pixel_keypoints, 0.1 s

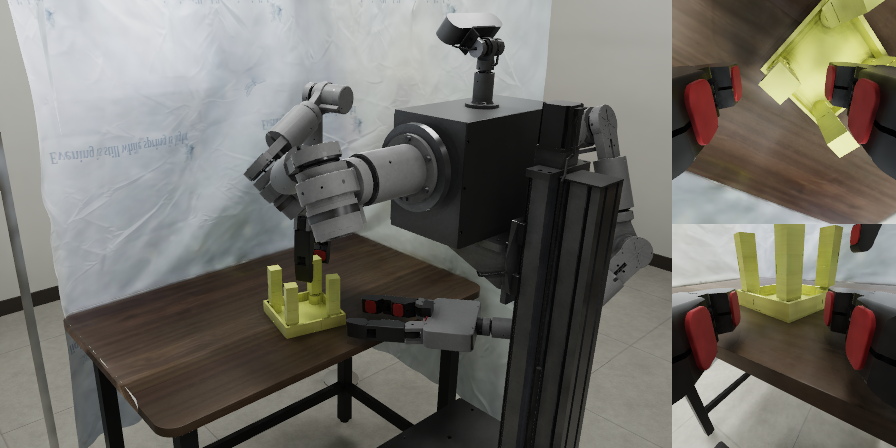R 61 227 1550, -94 -4 32, 32 -31 89, 106. L -60 113 1648, -1 94 34, -37 32 -87, 106. Camera 784, 0 -94 -34

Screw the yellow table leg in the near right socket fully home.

R571642500517653500531620500 L478500500486577500471550500
